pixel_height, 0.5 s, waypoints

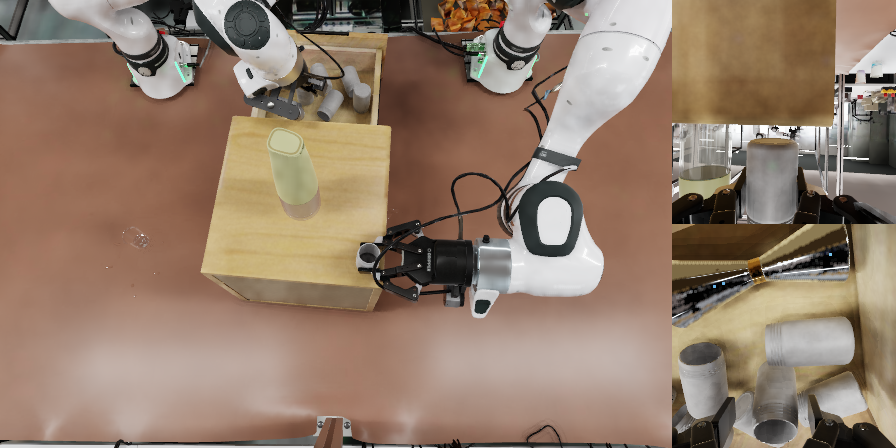R -92 777 617, 13 91 38, -93 -1 36, 65. L 37 668 176, -98 17 10, -10 1 -99, 41. Camera 1046, -2 94 34, 100 2 0

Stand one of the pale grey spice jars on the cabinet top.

R305090252498499499501 L365258361500500499460
